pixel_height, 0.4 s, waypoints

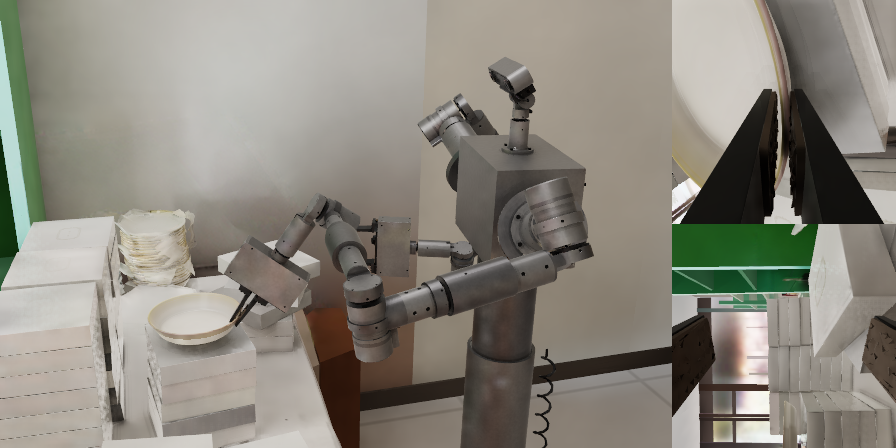R 29 722 1825, -99 0 11, -1 100 -1, 78. L -203 717 1407, -56 83 4, 83 56 -7, 4. Base. Camera 990, 0 34 94, 100 0 0

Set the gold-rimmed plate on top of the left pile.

R347245268 L238324255500501500496 B500500500
